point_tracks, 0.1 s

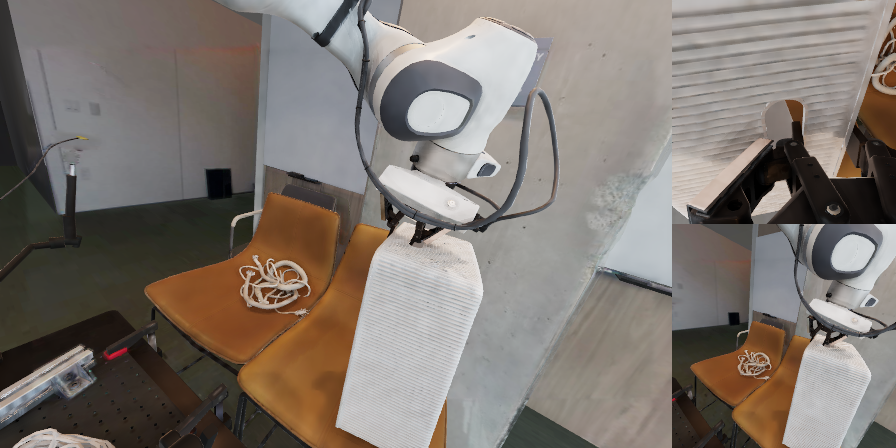R 131 29 520, -17 70 70, -83 -48 29, 39. Camera 541, 14 -93 -33
0: (425.1, 191.6, 0.437)
1: (414.4, 245.7, 0.512)
2: (388.0, 231.1, 0.529)

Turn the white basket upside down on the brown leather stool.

0: (456.7, 180.1, 0.423)
1: (434.7, 233.5, 0.502)
2: (424.8, 228.8, 0.508)
